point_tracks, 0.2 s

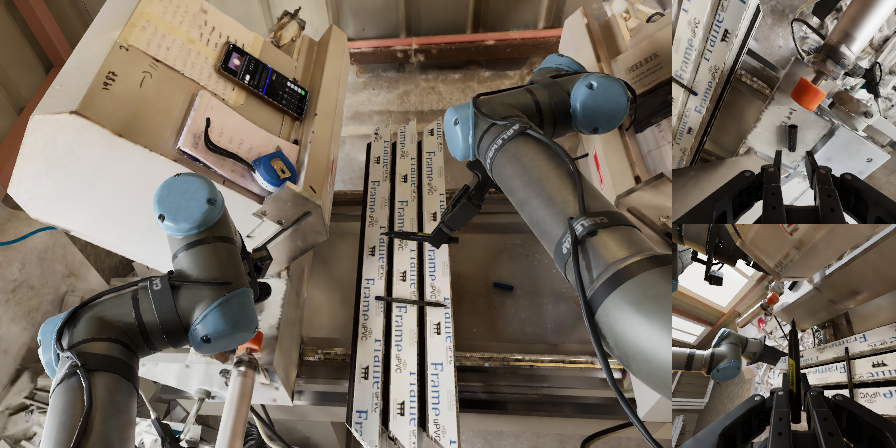R 159 23 859, -59 78 19, 12 -15 98, 15. L -159 108 881, 2 44 90, -89 42 -19, 31. Camera 1060, -13 -62 -78
0: (485.8, 178.0, 0.836)
1: (437.4, 240.5, 0.842)
2: (436.1, 236.7, 0.876)
10: (222.9, 262.1, 0.774)
11: (223.8, 297.4, 0.877)
12: (252.7, 283.4, 0.886)

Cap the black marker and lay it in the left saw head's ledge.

0: (485.7, 178.0, 0.836)
1: (437.2, 239.6, 0.850)
2: (436.4, 237.4, 0.869)
10: (225.0, 266.2, 0.784)
11: (225.4, 300.7, 0.887)
12: (254.2, 286.7, 0.896)
